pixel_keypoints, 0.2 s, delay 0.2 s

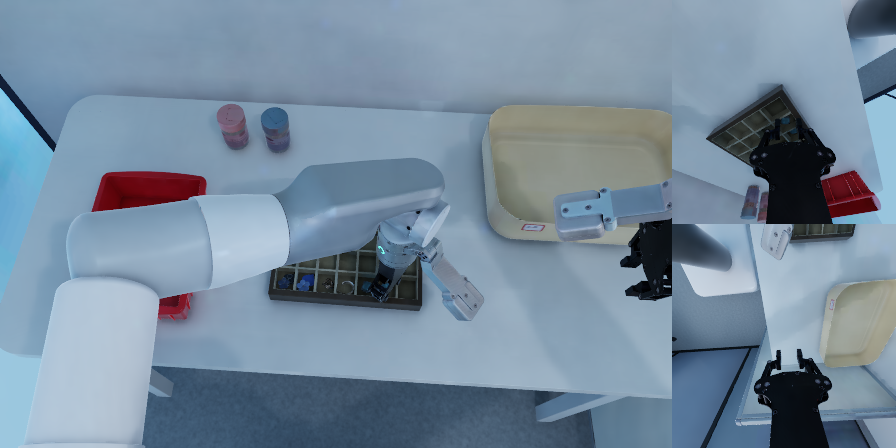R 353 59 634, 0 45 89, 7 -89 45, 29. L 85 99 865, 0 47 88, -60 71 -37, 27. Camera 862, 0 -45 -89

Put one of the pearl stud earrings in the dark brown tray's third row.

R855508500802608499795543502 L556520446538589453558551455
